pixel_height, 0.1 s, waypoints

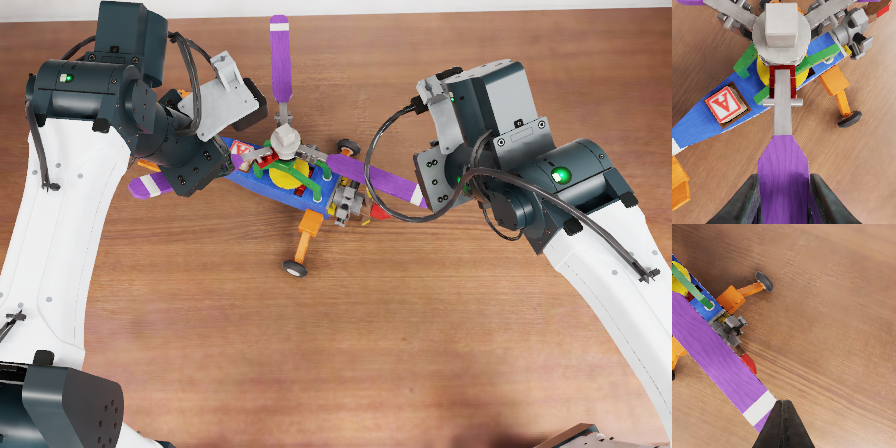R 112 647 326, -23 82 52, 92 0 40, 0. L -142 662 335, 33 91 23, 58 0 -81, 25. Camera 904, -1 93 36, 100 1 0

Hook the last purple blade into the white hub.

R437159257500500500500 L219160240500500501475
